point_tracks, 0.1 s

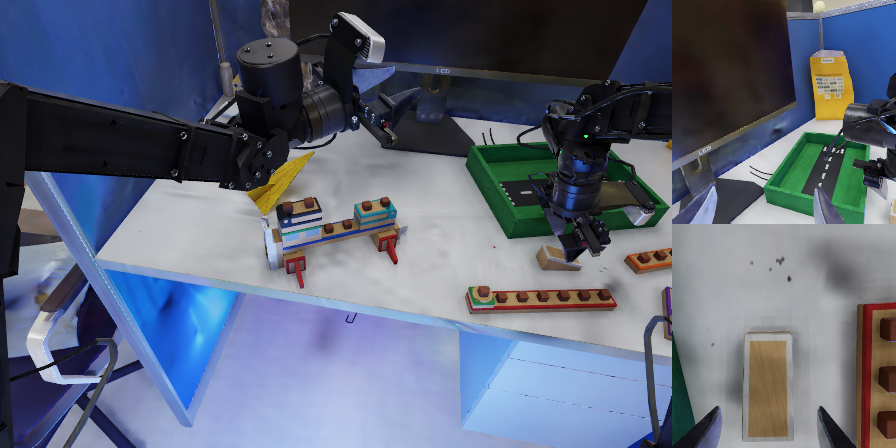R 364 32 668, 23 70 68, -1 70 -71, 53. L 82 -182 541, 85 -42 32, 52 70 -49, 53. Camera 536, 3 -71 -71
0: (575.6, 187.1, 0.587)
1: (555.7, 227.7, 0.694)
2: (572.8, 261.2, 0.642)
10: (319.5, 114.3, 0.503)
11: (417.0, 98.9, 0.523)
12: (383.2, 68.8, 0.559)

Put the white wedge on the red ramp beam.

0: (575.0, 186.8, 0.588)
1: (554.8, 227.1, 0.696)
2: (572.2, 260.9, 0.644)
10: (319.5, 114.4, 0.503)
11: (417.2, 99.0, 0.523)
12: (383.1, 68.6, 0.559)
